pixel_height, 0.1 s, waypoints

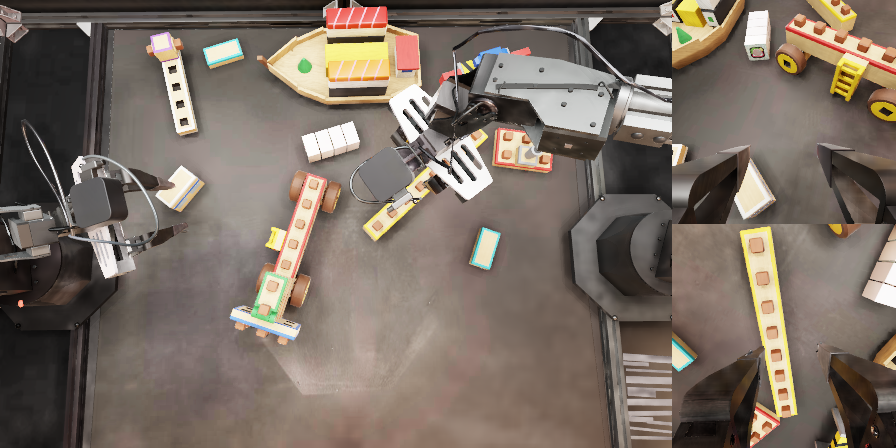R 114 572 152, -12 99 -9, -60 0 80, 39. L -232 582 101, 70 66 27, 29 8 -95, 52. Camera 697, 0 99 13, 100 0 0

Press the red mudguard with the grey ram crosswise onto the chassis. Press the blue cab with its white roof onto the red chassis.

R487151134504550491499 L152200117474469533501
